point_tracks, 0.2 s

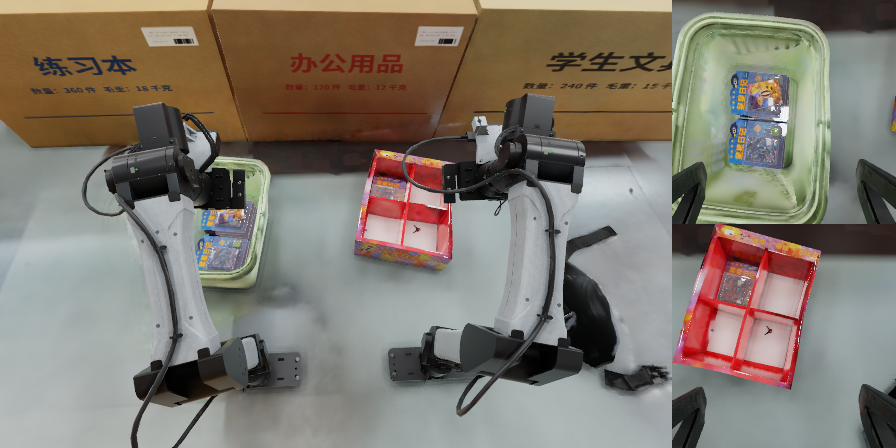R 258 -72 674, -1 2 100, 100 -5 1, 98. L -228 -58 656, -3 -1 100, 100 -2 3, 98. Camera 867, 1 -49 -87
0: (500.8, 176.9, 0.554)
1: (440.2, 188.2, 0.674)
2: (501.5, 185.0, 0.675)
10: (188.3, 186.6, 0.536)
11: (245.4, 192.5, 0.658)
12: (181.5, 193.5, 0.655)

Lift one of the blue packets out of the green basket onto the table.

10: (184.1, 188.9, 0.544)
11: (241.6, 196.6, 0.665)
12: (178.9, 196.9, 0.662)
